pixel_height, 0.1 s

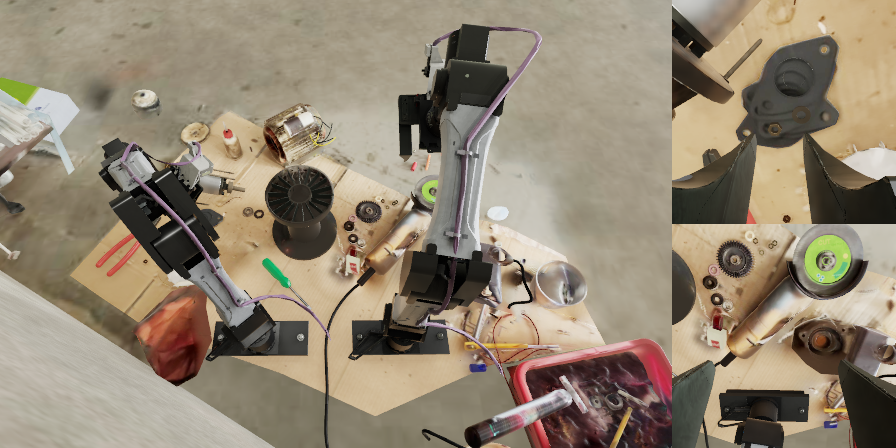R 168 587 463, -2 89 46, 100 1 2, 87. L -376 828 487, 27 89 37, 71 8 -70, 33. Camera 906, -1 88 47, 100 1 0

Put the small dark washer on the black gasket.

R430153320500500500500 L182202098507501502501
